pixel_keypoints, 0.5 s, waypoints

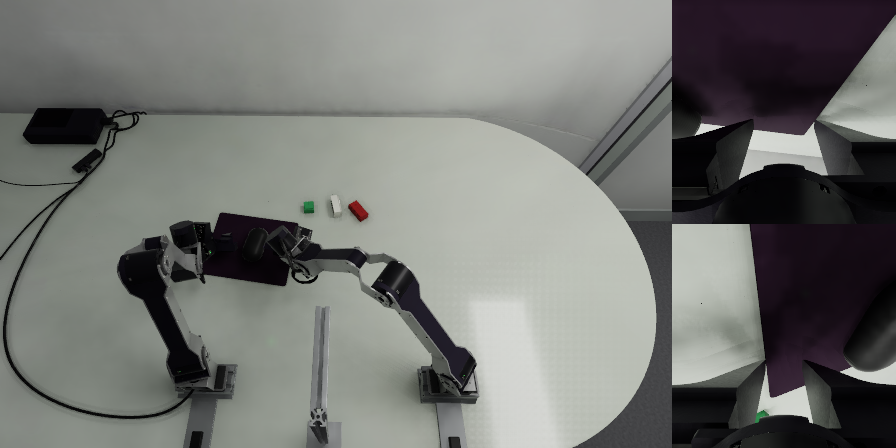R -135 67 1141, -26 -13 96, -91 -29 -29, 31. L -344 33 1162, 15 -32 94, -99 -4 15, 59. Camera 1029, 1 -52 -85

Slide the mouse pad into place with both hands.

R472549501470538500457533503 L383549499389526500412527501
